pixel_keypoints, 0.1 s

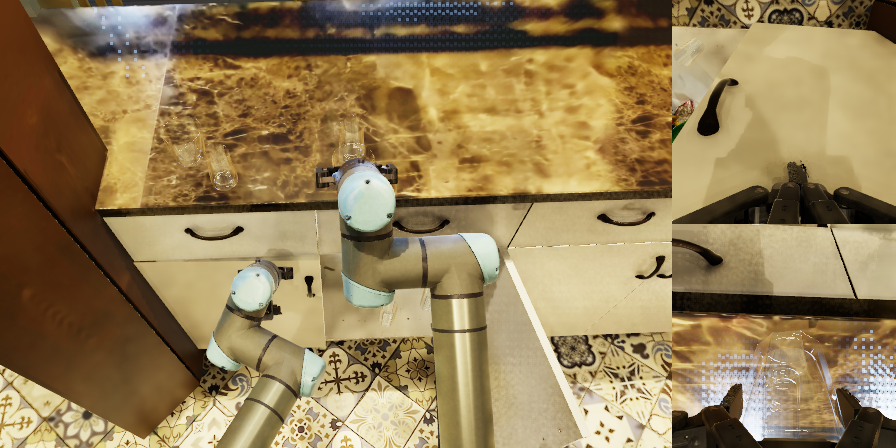R 32 -103 983, -4 -25 97, -100 6 -2, 78. L -162 112 1241, -4 -3 100, -100 6 -3, 0. Camera 860, -1 -52 -85

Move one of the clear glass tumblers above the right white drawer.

R530436501540420500509422502 L428579500
